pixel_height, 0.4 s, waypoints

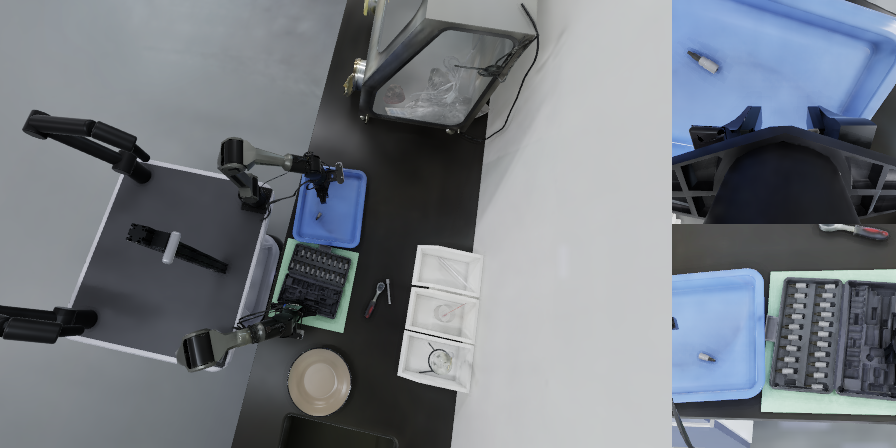R -127 1307 40, 10 94 34, 99 -5 -16, 0. L -30 1262 479, 17 98 2, -12 0 99, 44. Camera 1337, 1 97 26, 100 -1 0

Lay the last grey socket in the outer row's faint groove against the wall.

R297303019499500501500 L323197072488460500481
